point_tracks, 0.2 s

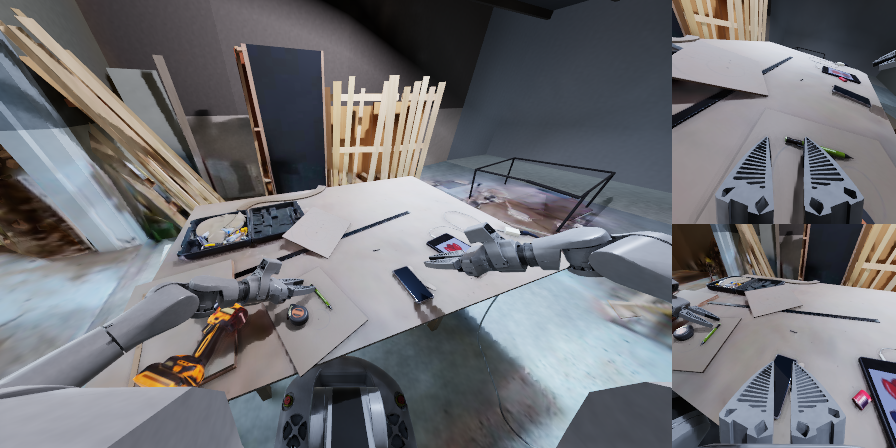R 332 130 656, -51 23 83, 74 -37 56, 29. L -114 232 711, 62 19 77, 74 19 -64, 59. Base. Camera 612, -1 -84 -55
0: (468.7, 258.5, 0.556)
1: (427.8, 264.8, 0.642)
2: (434.3, 257.9, 0.669)
10: (279.0, 287.8, 0.619)
11: (312.9, 289.7, 0.686)
12: (299.4, 281.4, 0.737)
base: (0.000, 0.000, 0.000)

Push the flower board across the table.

0: (468.7, 258.6, 0.556)
1: (427.7, 264.9, 0.642)
2: (434.2, 258.0, 0.669)
10: (279.2, 289.1, 0.618)
11: (313.1, 291.2, 0.683)
12: (299.7, 283.0, 0.734)
base: (0.000, 0.000, -0.001)
